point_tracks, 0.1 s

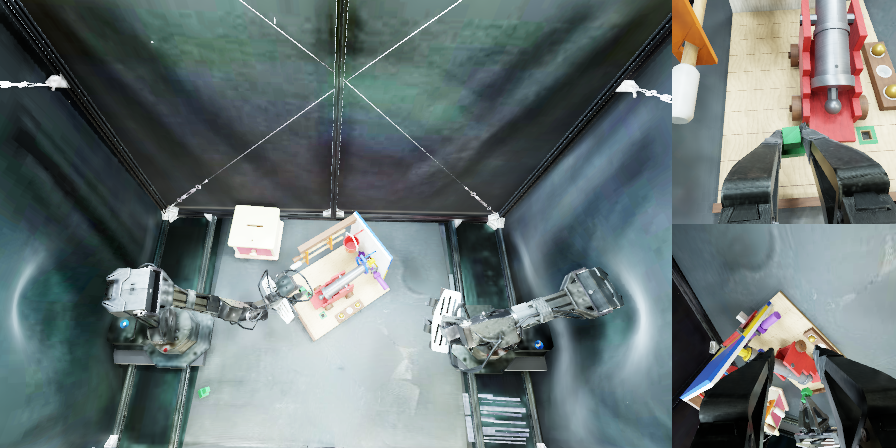R 247 235 1022, -13 2 99, -24 97 -5, 30. L -108 209 1199, 66 -16 73, 56 75 -35, 12. Camera 1248, 2 -44 -90
0: (446.6, 322.3, 0.903)
1: (430.1, 302.4, 1.023)
2: (425.7, 320.8, 1.021)
10: (271.7, 301.8, 1.111)
11: (304.3, 294.4, 1.193)
12: (298.9, 286.0, 1.205)

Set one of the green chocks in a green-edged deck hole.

0: (446.5, 322.3, 0.903)
1: (430.1, 302.3, 1.024)
2: (425.7, 320.9, 1.021)
10: (274.6, 300.1, 1.113)
11: (306.2, 290.9, 1.197)
12: (302.8, 285.8, 1.204)
